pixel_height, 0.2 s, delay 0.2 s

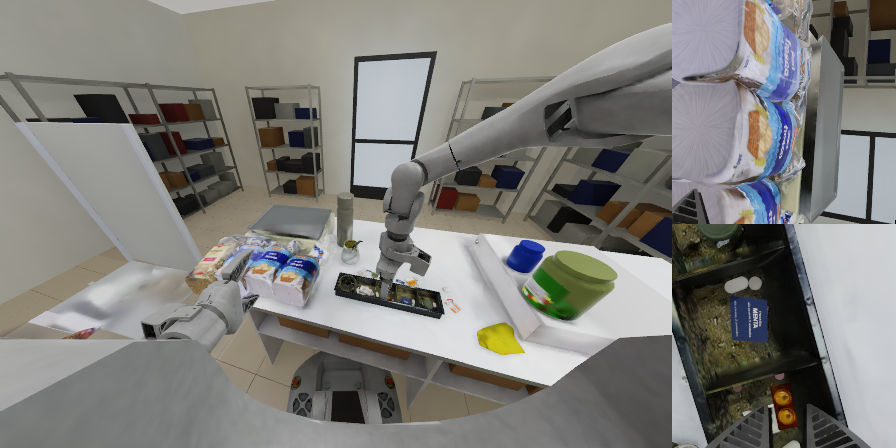R 162 539 406, 0 100 0, -51 0 -86, 19. L -228 381 347, 1 36 93, -1 -93 36, 119. Base. Camera 568, -1 54 84, 100 1 0

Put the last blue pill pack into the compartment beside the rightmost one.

R389285055500500500499 B500500500
